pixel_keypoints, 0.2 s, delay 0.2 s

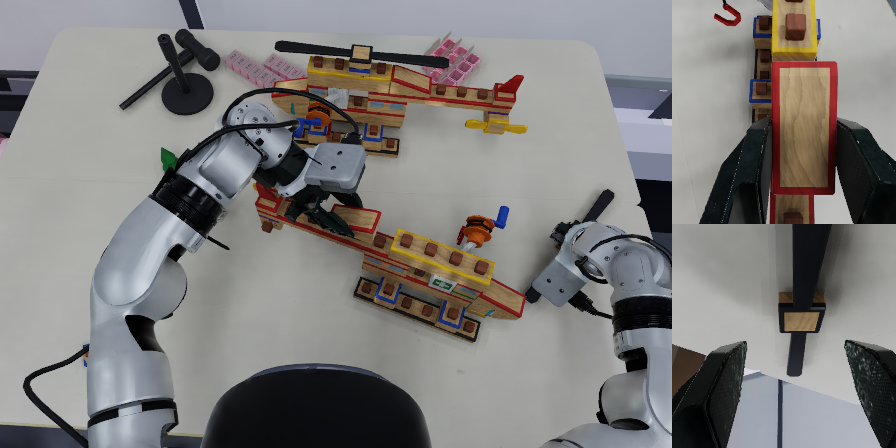R 367 33 696, 34 4 94, -74 -61 30, 55. L 20 -6 579, 66 55 51, -37 83 -42, 31. Camera 700, 0 -42 -91

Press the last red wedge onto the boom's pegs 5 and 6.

R756532500765557499719508501 L448400498515498510520478486
